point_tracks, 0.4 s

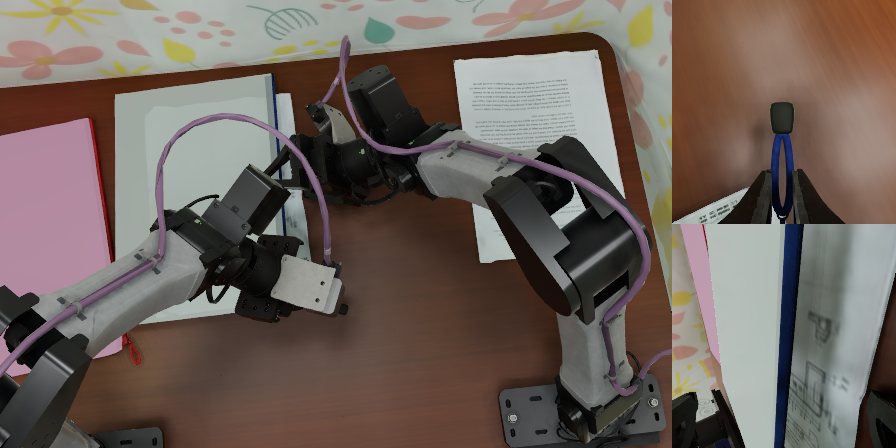R -59 -52 1018, -83 24 50, 54 15 83, 89. L -32 94 969, 58 39 72, -28 92 -27, 10. Camera 1018, 0 -25 -97
0: (368.5, 158.8, 0.958)
1: (265.8, 176.5, 0.973)
2: (314.5, 192.5, 1.063)
10: (247.3, 265.5, 0.883)
11: (307.1, 310.0, 0.965)
12: (314.0, 287.2, 0.973)

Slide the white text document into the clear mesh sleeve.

0: (397.2, 140.9, 0.911)
1: (290.8, 163.0, 0.935)
2: (344.7, 179.9, 1.021)
10: (280.1, 259.7, 0.887)
11: (337.8, 300.8, 0.971)
12: (342.2, 285.9, 0.976)
